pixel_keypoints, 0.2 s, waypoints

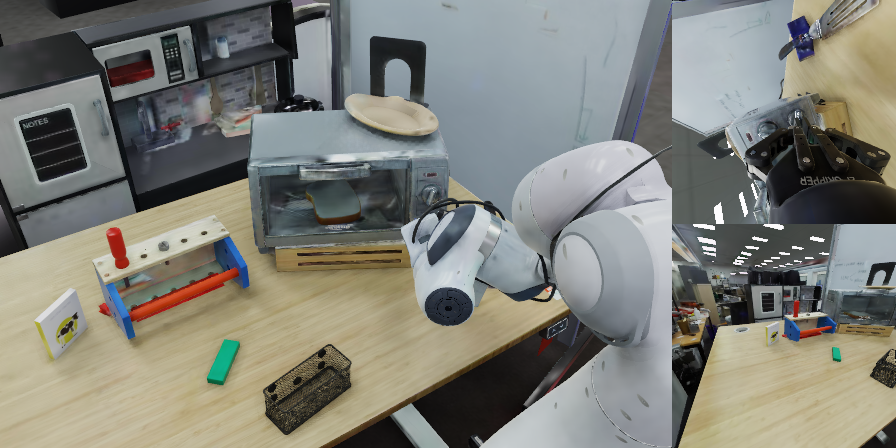R 183 7 1257, 6 -33 94, -34 88 33, 11. Camera 915, 0 -78 -63

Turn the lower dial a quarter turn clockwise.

R598541498601498498586514498
